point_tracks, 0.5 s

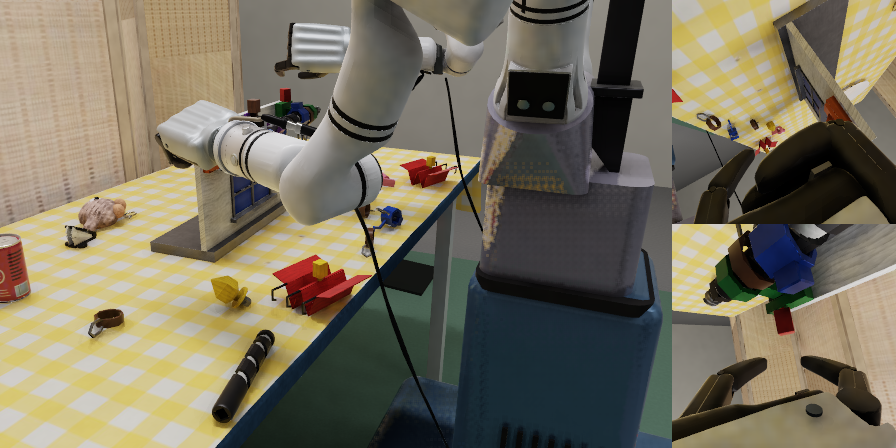R -82 -280 1093, -52 23 82, -85 -1 -53, 29, tips -7 74 133, -6 126 140, -14 89 85, -32 88 81, -51 93 79. L -150 -89 799, 18 25 95, -74 -60 30, 49, tips 13 61 135, 15 130 142, 20 86 84, 37 87 77, 55 94 72. Camera 391, 0 -93 -35
0: (324.0, 43.5, 0.994)
1: (303.5, 76.4, 1.106)
2: (280.2, 72.6, 1.080)
3: (-0.007, 0.074, 0.133)
4: (-0.006, 0.126, 0.140)
5: (-0.014, 0.089, 0.085)
6: (-0.032, 0.088, 0.081)
7: (-0.051, 0.093, 0.079)
10: (189.8, 122.2, 0.685)
11: (209.2, 144.8, 0.809)
12: (243.7, 173.5, 0.788)
13: (0.013, 0.061, 0.135)
14: (0.015, 0.130, 0.142)
15: (0.020, 0.086, 0.084)
16: (0.037, 0.087, 0.077)
17: (0.055, 0.094, 0.072)

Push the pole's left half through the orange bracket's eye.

0: (324.0, 43.6, 0.994)
1: (304.2, 76.6, 1.107)
2: (279.2, 72.5, 1.079)
10: (186.2, 155.2, 0.646)
11: (205.7, 184.3, 0.768)
12: (243.1, 210.7, 0.745)
13: (0.013, 0.062, 0.135)
17: (0.056, 0.094, 0.073)
